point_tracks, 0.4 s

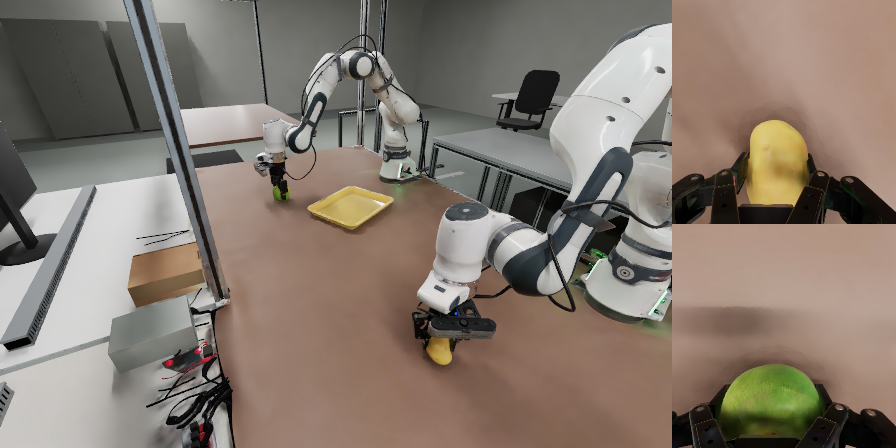R -266 -133 1432, 1 86 51, -53 -42 74, 77. L 237 284 702, 0 87 50, -100 -1 2, 54. Camera 624, -1 -86 -50
0: (277.7, 172.3, 1.372)
1: (284.5, 199.9, 1.397)
2: (276.6, 192.7, 1.468)
10: (446.6, 307.9, 0.642)
11: (421.3, 345.0, 0.702)
12: (453.1, 345.5, 0.701)

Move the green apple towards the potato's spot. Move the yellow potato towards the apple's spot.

0: (278.3, 160.4, 1.338)
1: (283.6, 187.3, 1.378)
2: (278.8, 183.4, 1.420)
10: (447.6, 296.0, 0.627)
11: (430.7, 335.1, 0.687)
12: (445.5, 335.3, 0.686)
